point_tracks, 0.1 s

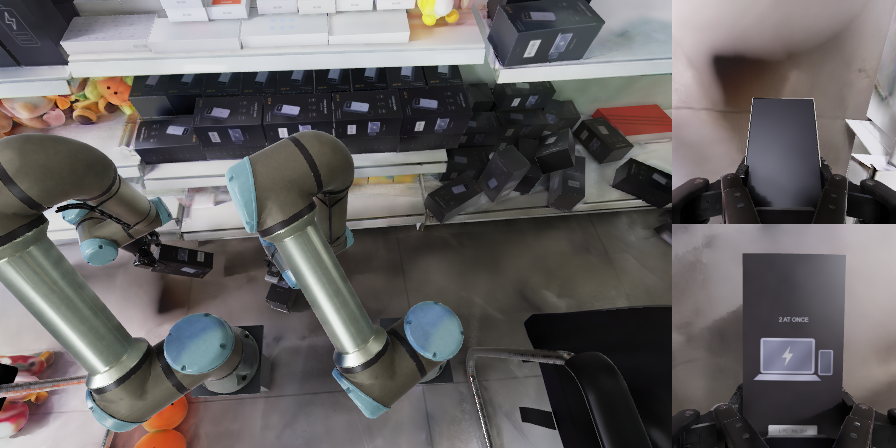R -168 175 1244, 1 49 87, -96 -24 15, 75. L -575 105 1178, 31 45 84, -11 -86 50, 57. Camera 1267, -1 -49 -87
0: (283.1, 260.3, 1.139)
1: (300.8, 277.6, 1.237)
2: (275.4, 270.6, 1.251)
10: (134.0, 240.9, 1.077)
11: (163.9, 245.5, 1.197)
12: (160.8, 266.6, 1.158)

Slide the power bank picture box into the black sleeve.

0: (280.3, 260.9, 1.139)
1: (297.5, 279.5, 1.234)
2: (273.6, 269.7, 1.253)
10: (133.3, 243.3, 1.085)
11: (164.3, 249.0, 1.201)
12: (161.4, 266.8, 1.167)
